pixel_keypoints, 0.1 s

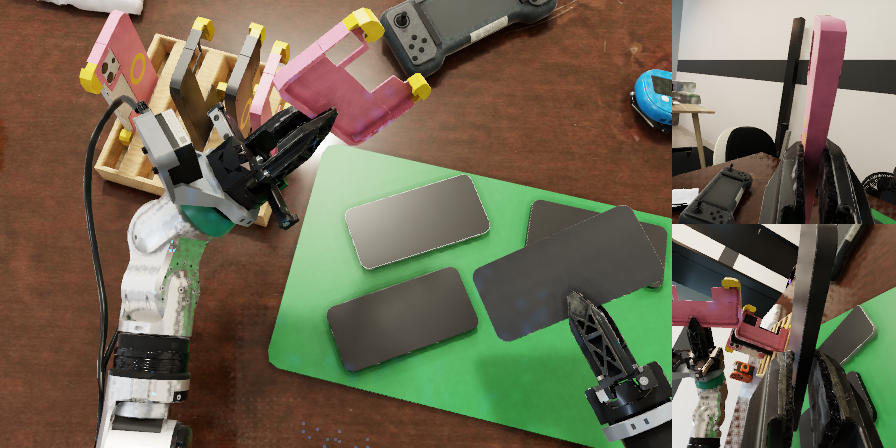R 210 71 573, -37 -86 34, 41 18 90, 7. L -12 -87 532, 78 -56 -29, 46 82 -34, 11. Camera 705, 0 -32 -95

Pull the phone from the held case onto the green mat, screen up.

R809841513761628544760637530 L365458518451303508434279498
